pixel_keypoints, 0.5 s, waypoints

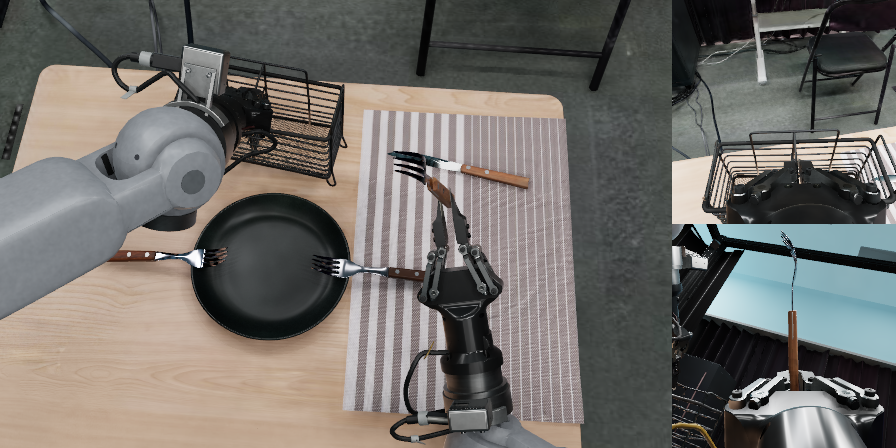R 119 -28 879, -17 -98 -10, 94 -13 -30, 10. L -98 -161 990, 18 -36 92, 97 22 -10, 3. Camera 1030, 0 -43 -90

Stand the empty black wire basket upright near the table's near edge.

R626622500600464498618460502 L335390452388354456373347456
